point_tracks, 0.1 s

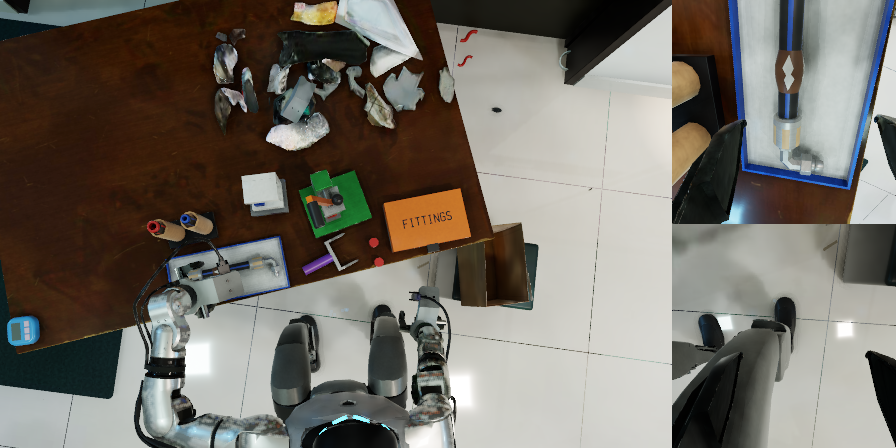R 215 238 1375, -2 -24 97, 99 9 4, 77. L -273 126 1106, 17 -14 98, 27 96 9, 77. Camera 1189, 0 -10 -99
0: (426.0, 334.8, 1.259)
1: (399.5, 312.9, 1.373)
2: (435.8, 316.2, 1.377)
10: (181.3, 299.4, 0.989)
11: (213.7, 305.1, 1.111)
12: (200.5, 261.8, 1.102)

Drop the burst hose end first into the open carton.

0: (426.1, 334.8, 1.259)
1: (399.5, 312.9, 1.373)
2: (435.8, 316.1, 1.377)
10: (174.7, 291.0, 0.979)
11: (198.8, 305.8, 1.099)
12: (189.1, 260.9, 1.099)
